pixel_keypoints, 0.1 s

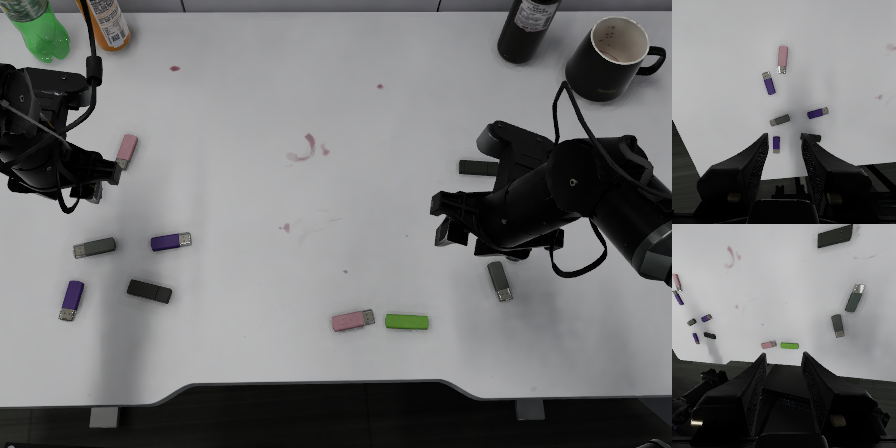R 141 17 736, -34 28 90, 93 27 27, 43. L -303 -40 769, -2 32 95, 99 11 -2, 42. Camera 852, 2 -37 -93

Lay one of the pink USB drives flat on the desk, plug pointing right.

R666443528583487523627513519 L209356536272434528225425529
